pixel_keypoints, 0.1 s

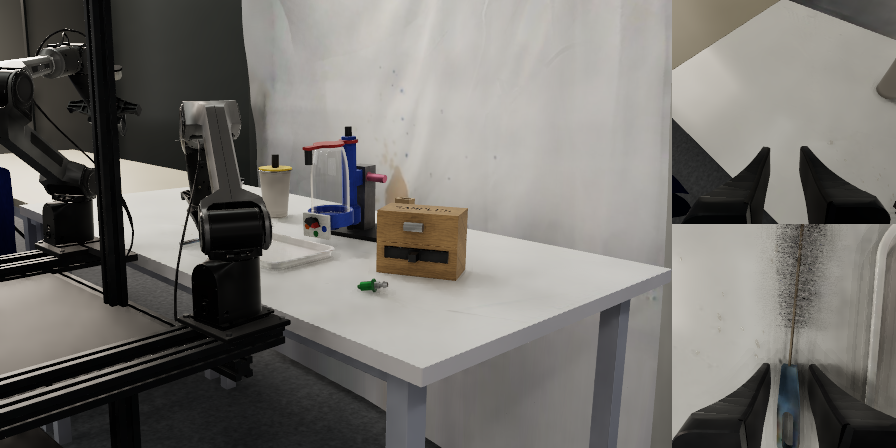R -278 20 1518, 4 90 43, 69 29 -66, 30. L -501 -218 1574, 11 52 85, 98 7 -17, 25. Camera 349, 0 -98 -20

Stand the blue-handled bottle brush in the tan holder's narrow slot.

R368441501369511500380520503 L261304500292358500272357500
